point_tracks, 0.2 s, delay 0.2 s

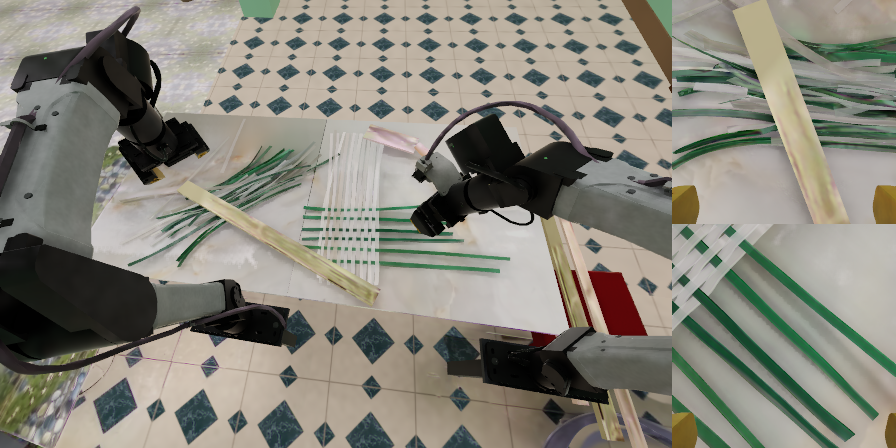R 202 -34 555, -20 11 97, 76 -61 22, 76. L -313 -121 528, -20 17 97, 78 -57 26, 70. Camera 619, -7 -48 -88
0: (473.9, 195.4, 0.438)
1: (417.3, 221.6, 0.544)
2: (448.7, 194.0, 0.565)
10: (148.6, 132.8, 0.412)
11: (198.5, 151.5, 0.540)
12: (156.0, 174.7, 0.517)

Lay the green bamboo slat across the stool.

0: (434.0, 190.6, 0.441)
1: (384.5, 218.5, 0.545)
2: (415.2, 189.7, 0.569)
10: (104.4, 102.1, 0.393)
11: (172.8, 127.7, 0.519)
12: (125.7, 145.6, 0.504)
